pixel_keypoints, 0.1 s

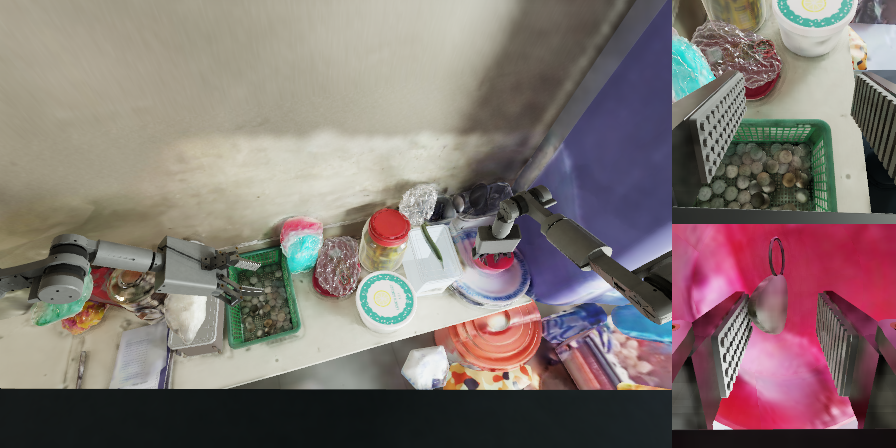R 473 107 991, 27 43 86, 96 -8 -26, 34. L -176 120 699, 68 26 69, 25 80 -55, 55. Base. Head 0 54. Camera 943, 1 -58 -81

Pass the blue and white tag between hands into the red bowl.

R657528497641551499663549496 L368568500422607497418558502 B500500500 E500500
